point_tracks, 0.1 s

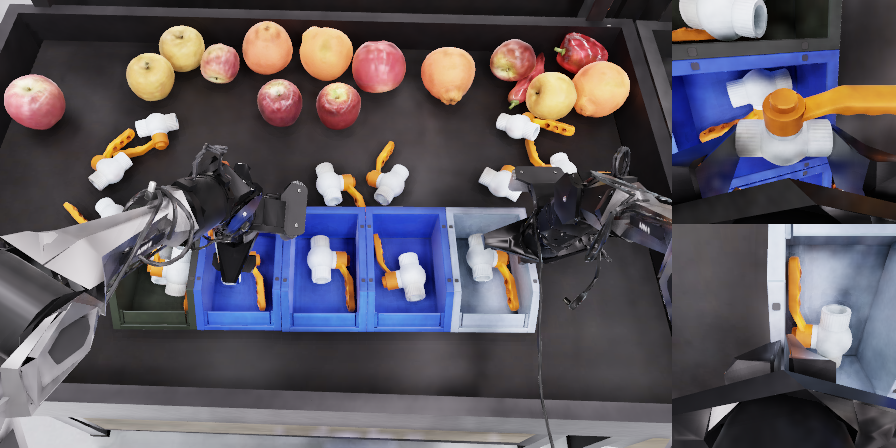R 279 47 855, 0 35 94, -100 -1 0, 3. L -135 15 830, -7 21 98, 6 -98 21, 70. Camera 845, 1 -48 -88
0: (554.2, 228.1, 0.743)
1: (532.9, 256.0, 0.855)
2: (517.6, 255.9, 0.855)
10: (233.5, 215.9, 0.713)
11: (244.8, 204.1, 0.840)
12: (238.7, 265.4, 0.821)

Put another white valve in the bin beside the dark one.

0: (553.8, 226.5, 0.743)
1: (531.6, 252.8, 0.857)
2: (518.0, 252.8, 0.857)
10: (241.2, 255.6, 0.745)
11: (248.3, 249.1, 0.871)
12: (238.7, 297.5, 0.850)
